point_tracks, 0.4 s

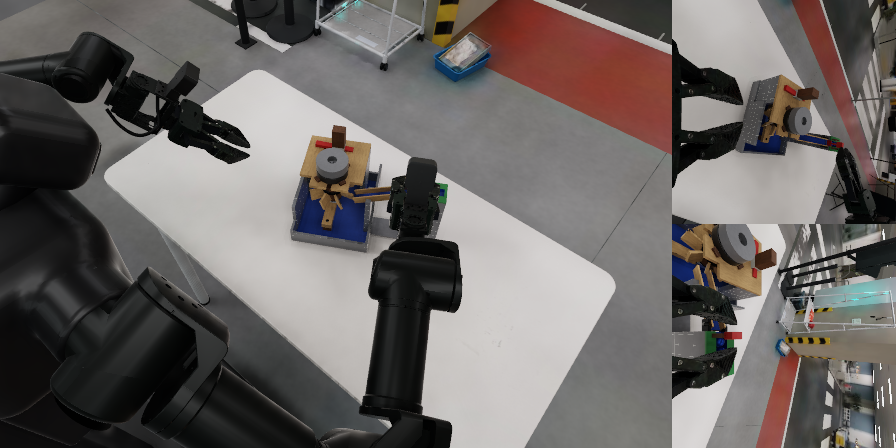R 166 -89 983, 18 -50 85, 98 16 -12, 35. L -202 -162 1049, 77 32 56, 6 82 -56, 26. Camera 976, -1 -56 -83
0: (413.1, 208.5, 0.881)
1: (402.7, 179.4, 0.986)
2: (428.9, 183.4, 0.980)
10: (195.0, 127.5, 0.982)
11: (244.8, 158.8, 1.036)
12: (245.7, 143.5, 1.062)

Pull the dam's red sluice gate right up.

0: (412.5, 206.5, 0.889)
1: (410.3, 179.2, 0.992)
2: (419.8, 180.6, 0.990)
10: (195.0, 127.5, 0.982)
11: (244.8, 158.9, 1.036)
12: (245.7, 143.5, 1.062)
